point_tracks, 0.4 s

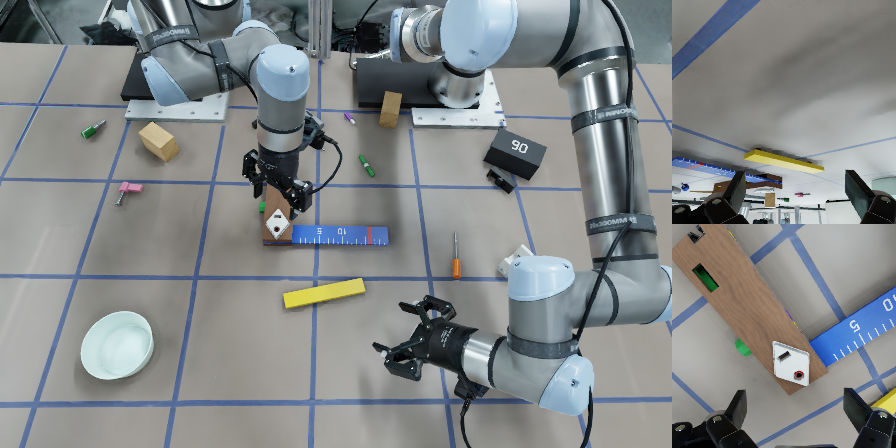R -122 -35 836, -15 63 76, 83 50 -25, 87. L 95 184 754, -66 -6 75, -57 69 -44, 87. Camera 803, 5 -51 -86
0: (278.4, 162.2, 0.745)
1: (254.7, 194.0, 0.850)
2: (297.0, 219.8, 0.823)
10: (444.5, 344.0, 0.664)
11: (372.4, 349.9, 0.730)
12: (402.8, 302.6, 0.777)

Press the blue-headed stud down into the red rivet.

0: (279.1, 158.4, 0.747)
1: (257.2, 190.8, 0.853)
2: (298.4, 217.1, 0.822)
10: (444.5, 343.9, 0.664)
11: (372.3, 350.0, 0.730)
12: (402.8, 302.5, 0.778)
